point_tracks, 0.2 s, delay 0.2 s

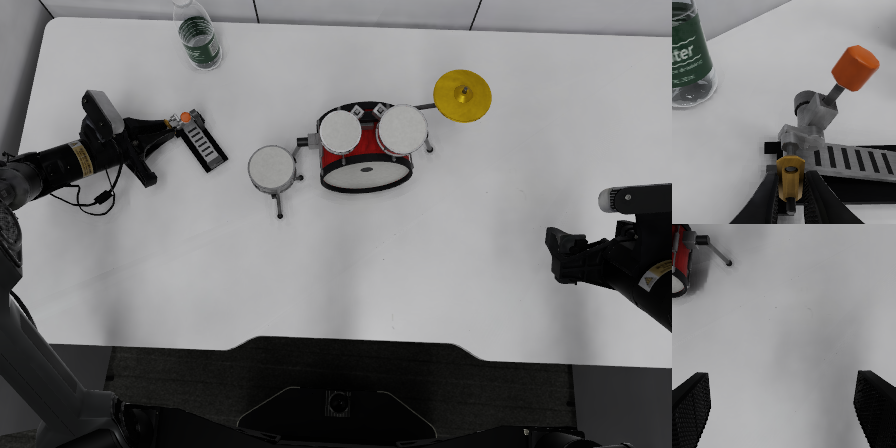R 290 13 609, -7 -33 94, 99 -9 5, 76. L -291 -157 894, 71 -40 57, 60 78 -20, 12. Camera 864, 0 -27 -96
0: (656.7, 280.8, 0.496)
1: (548.7, 239.3, 0.607)
2: (629.9, 231.8, 0.611)
10: (93.5, 154.1, 0.825)
11: (168.2, 137.9, 0.891)
12: (158.0, 123.6, 0.897)

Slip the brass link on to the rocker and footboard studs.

0: (656.7, 280.8, 0.496)
1: (548.9, 239.3, 0.607)
2: (629.9, 231.7, 0.611)
10: (94.8, 152.5, 0.826)
11: (167.7, 134.5, 0.893)
12: (161.5, 125.6, 0.897)
